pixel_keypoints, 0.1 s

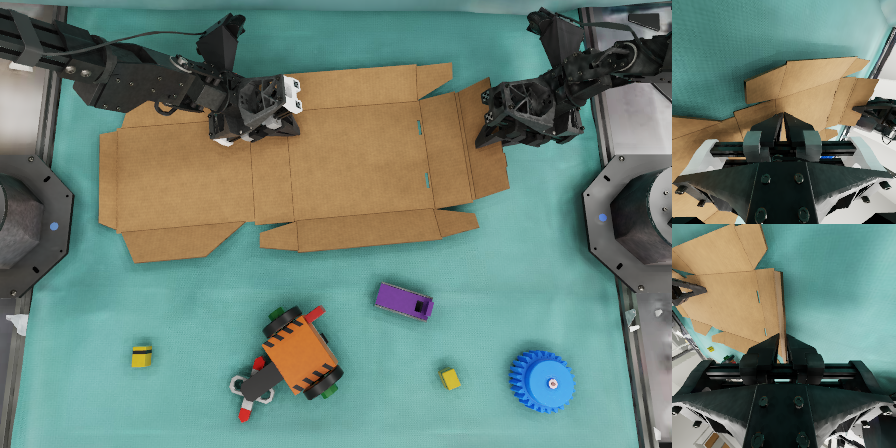R 222 -123 670, -49 25 83, 87 8 48, 8. L -70 -149 713, 60 10 79, 79 -22 -57, 0. Camera 680, 2 -21 -98

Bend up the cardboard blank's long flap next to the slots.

R702304459634364484647365476 L394325508458358509448364508
